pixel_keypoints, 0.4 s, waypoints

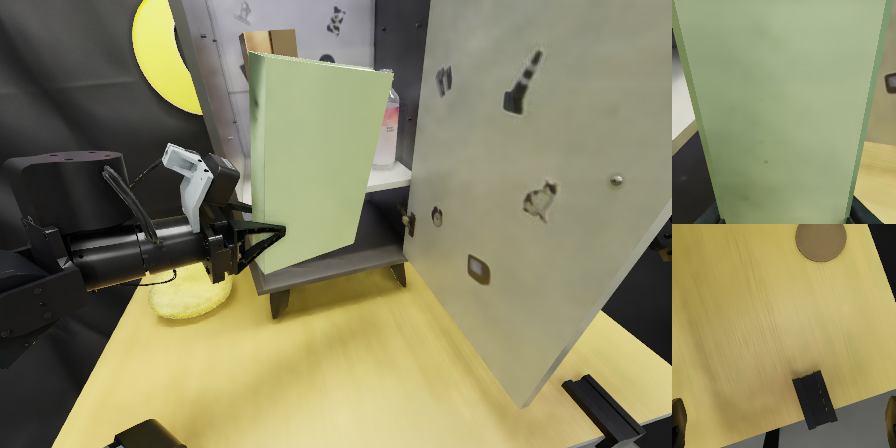R 416 39 385, 8 47 88, 99 2 -10, 98. L -92 0 370, 79 -19 58, 59 52 -62, 40. Camera 581, -5 -83 -56

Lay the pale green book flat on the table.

R878475500 L353591598449568585445549506
